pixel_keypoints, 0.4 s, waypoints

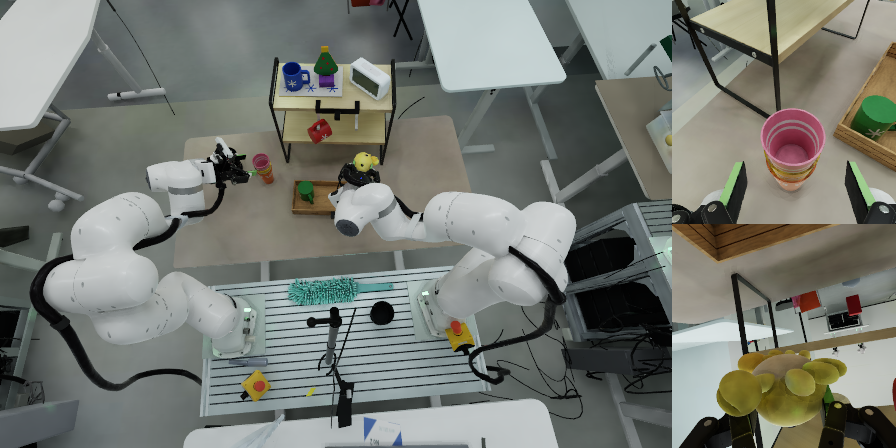R 95 -214 1137, 16 -66 74, -97 -24 0, 58. L -317 -218 1180, 73 -26 64, 56 76 -33, 79. Camera 1176, -2 -35 -93

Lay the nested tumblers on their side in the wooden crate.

R510441517529432518521422521 L388441553425443546410413544
